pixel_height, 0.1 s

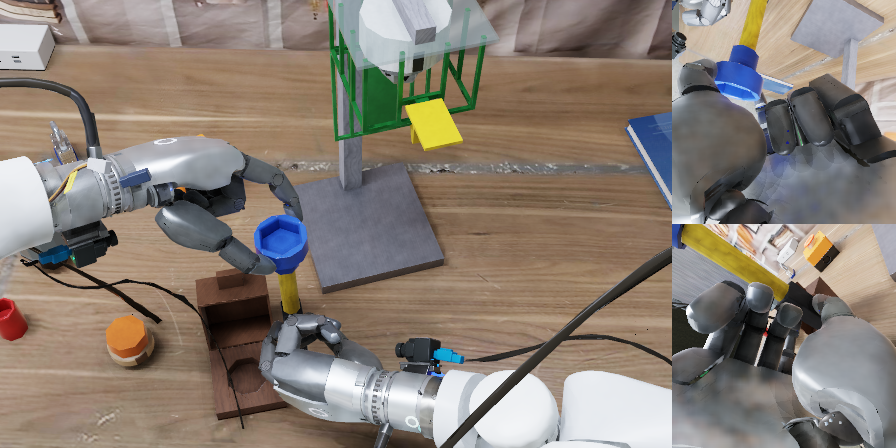R -58 763 443, -28 18 94, 96 6 28, 18, tips -44 -146 236, -46 -177 238, -11 -127 172, 11 -127 167, 23 -134 139. L -71 610 443, 48 86 -18, 37 -1 93, 47, tips -77 137 221, -77 198 222, -32 148 127, -13 150 125, 2 166 111. Camera 892, -2 80 61, 100 2 0

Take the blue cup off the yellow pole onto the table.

R296324129500500500482t499501500i500500500m500500500r500500500 L272236292500500500481i500500500m500500500r500500500
